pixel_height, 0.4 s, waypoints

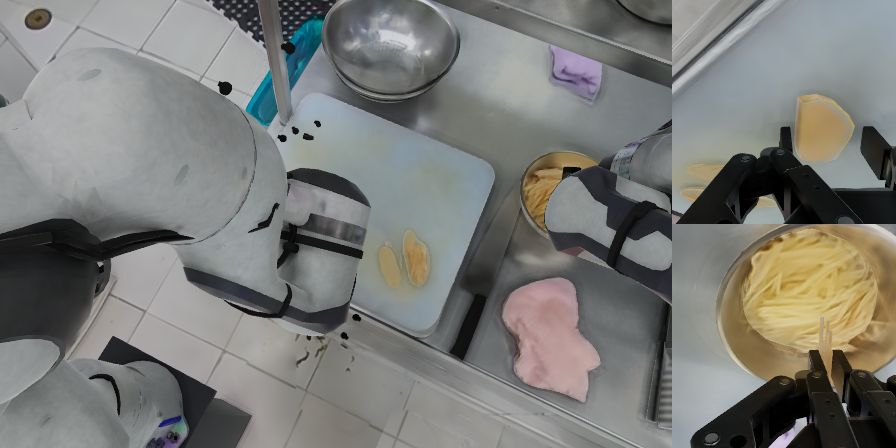R 397 754 348, 3 94 35, -99 0 11, 12. L 6 831 285, 36 92 17, -43 0 90, 55. Camera 876, 0 94 35, 100 0 0

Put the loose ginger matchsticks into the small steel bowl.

R583186121500500500501 L339237048500500500499
